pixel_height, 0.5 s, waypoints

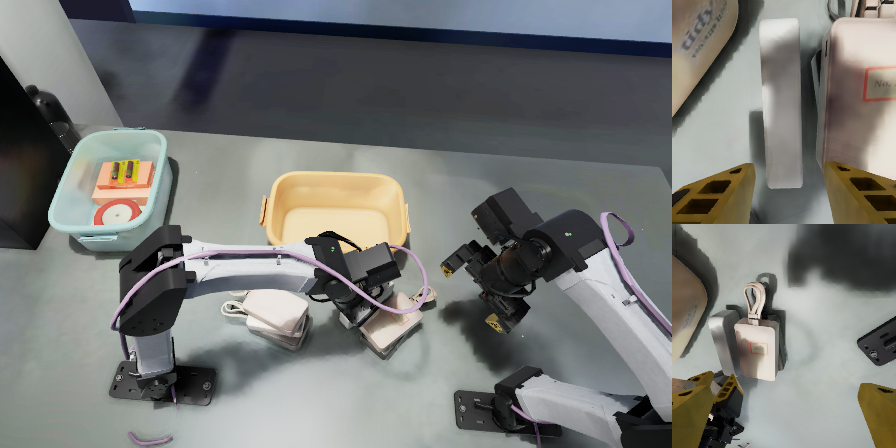R 256 654 306, -16 98 13, 64 21 -74, 94. L 64 771 342, 25 94 21, 65 0 -76, 44. Camera 863, 2 82 57, 100 -3 0

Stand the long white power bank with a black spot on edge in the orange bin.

R471295209500500500501 L358301056500499500499
